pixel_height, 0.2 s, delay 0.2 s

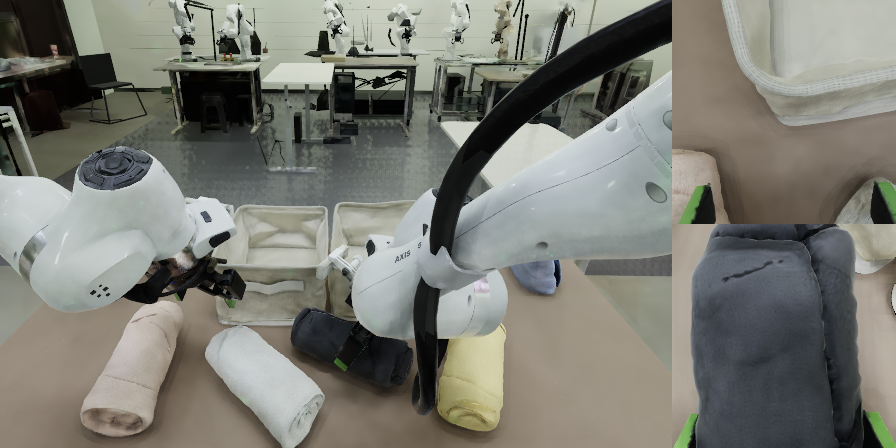R 31 522 501, -36 91 20, 50 1 87, 86. L -219 452 545, 2 88 47, 99 6 -16, 87. Camera 556, 0 49 87, 100 -1 0

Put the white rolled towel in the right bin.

R353347033500500500460 L209298104500500500500
